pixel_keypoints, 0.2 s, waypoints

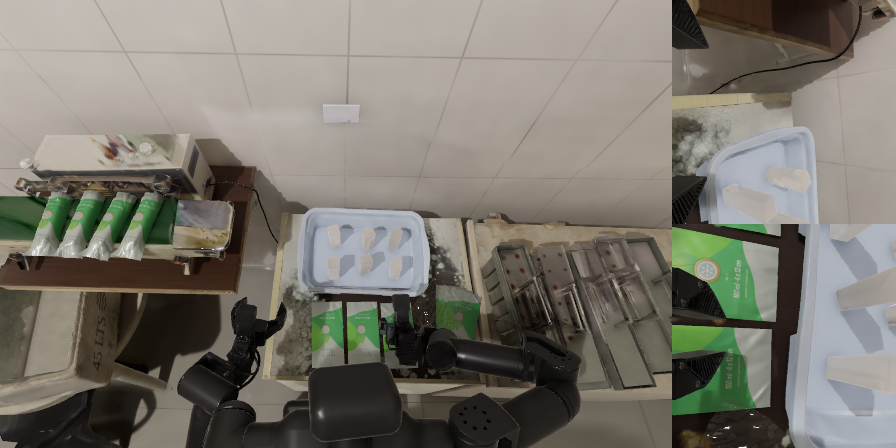R 180 327 1233, -5 2 100, 100 -3 5, 29. L -216 232 1127, 10 -46 88, 99 14 -4, 103. Camera 1340, 0 -46 -89

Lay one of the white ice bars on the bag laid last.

R562658501545633499564633499
